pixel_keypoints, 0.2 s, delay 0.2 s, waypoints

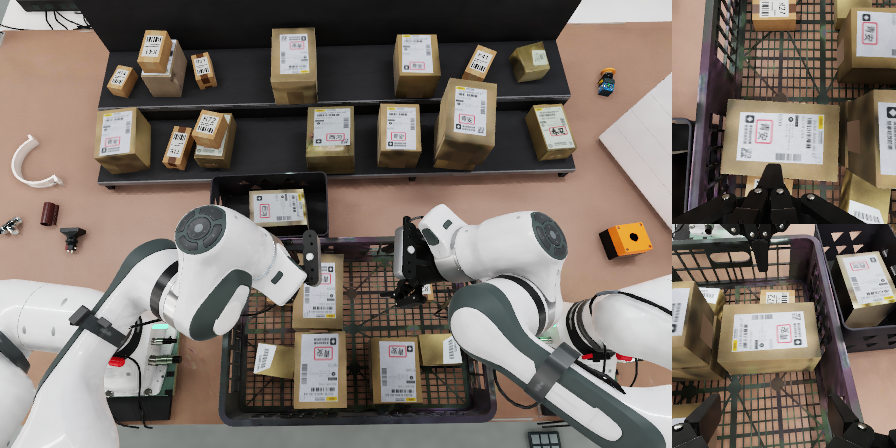R 99 100 819, -55 25 80, 6 -94 33, 89. L -74 111 823, 28 31 91, 5 94 -33, 0. Camera 1040, -1 -34 -94

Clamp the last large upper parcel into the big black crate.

R619462527576529524575452524 L478466545502502535501488535
